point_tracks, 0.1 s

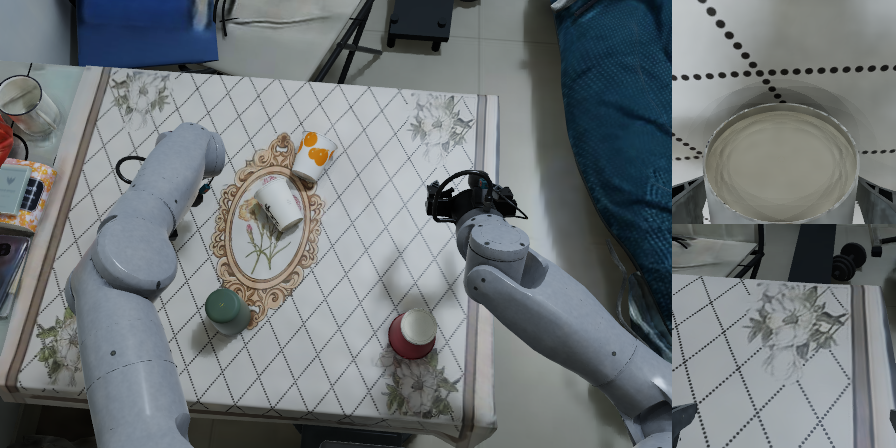R 217 -69 996, 2 -50 87, 100 3 -1, 81. L -376 11 1120, -53 49 69, 37 87 -33, 60. Camera 1095, 0 -34 -94
0: (474.5, 218.1, 0.892)
1: (432.4, 183.6, 0.996)
2: (490.7, 185.1, 0.995)
10: (162.9, 197.4, 1.037)
11: (148.5, 247.5, 1.107)
12: (137.8, 211.7, 1.133)

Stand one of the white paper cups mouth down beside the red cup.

0: (474.4, 218.0, 0.892)
1: (432.0, 183.4, 0.996)
2: (491.3, 185.0, 0.995)
10: (159.0, 190.3, 0.997)
11: (145.9, 241.2, 1.070)
12: (136.6, 207.2, 1.096)
